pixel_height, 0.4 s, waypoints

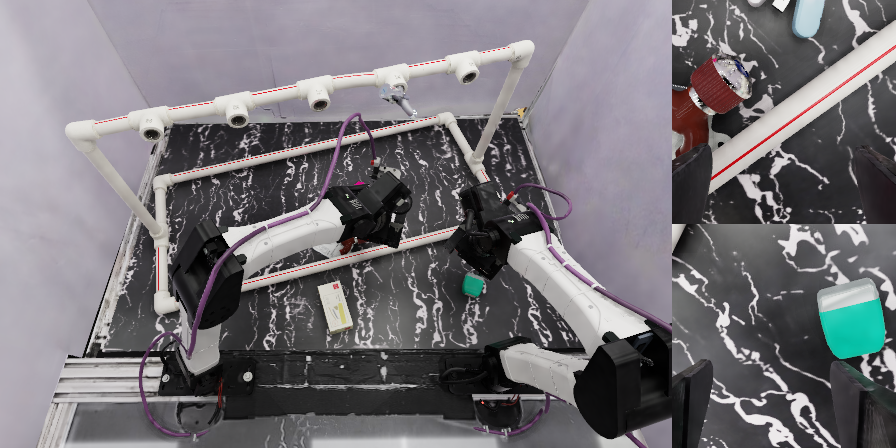R 284 756 356, 20 90 39, 75 11 -65, 64. L 84 744 418, 26 81 53, 94 -9 -33, 74. Camera 852, -1 86 51, 100 1 0

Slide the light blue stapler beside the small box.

R466258090501502500501 L397202098522557495501
